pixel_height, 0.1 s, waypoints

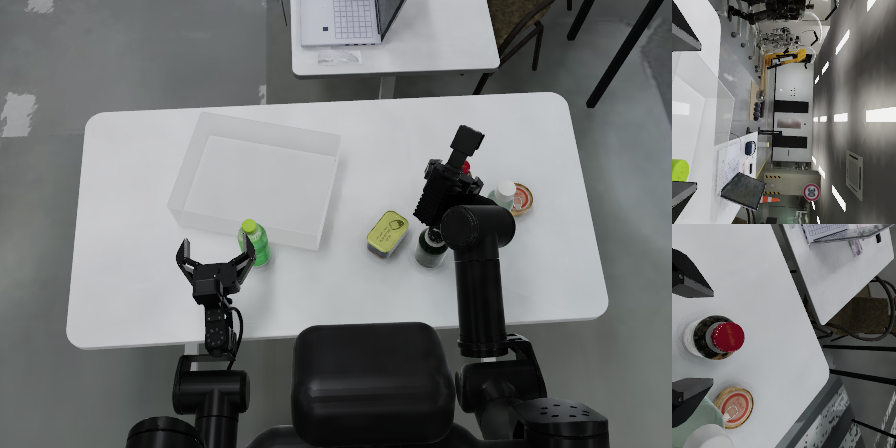R 259 1079 637, 34 68 65, 88 1 -48, 76. L -224 1065 498, -9 -7 99, 100 -1 9, 107. Camera 1243, 1 90 44, 100 -1 0

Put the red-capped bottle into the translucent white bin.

R455171164498502500499
